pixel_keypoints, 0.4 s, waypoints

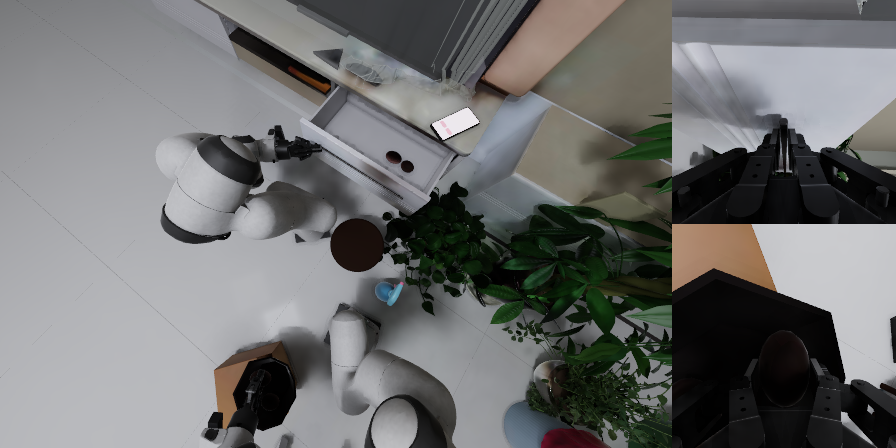R -254 526 687, 2 -22 98, 13 -97 -22, 42. L -76 -299 815, 100 -6 5, 3 -26 -96, 8. Camera 825, 1 -23 -97

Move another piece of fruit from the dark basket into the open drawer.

R401824382419764404420739405 L451391500482389506481392492
